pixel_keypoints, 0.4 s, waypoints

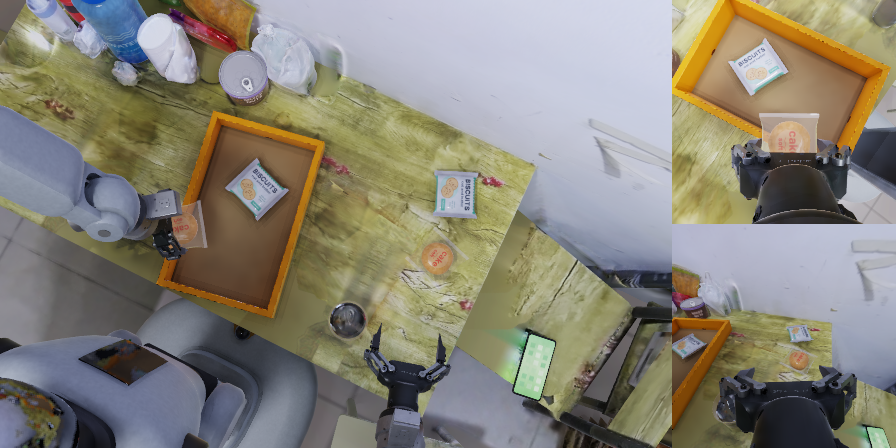R 133 187 1175, 16 -71 69, 98 18 -5, 102. L -304 8 1304, 18 11 98, 18 97 -15, 89. Camera 1383, 0 -15 -99

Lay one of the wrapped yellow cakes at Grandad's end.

L249425514292470514269405512
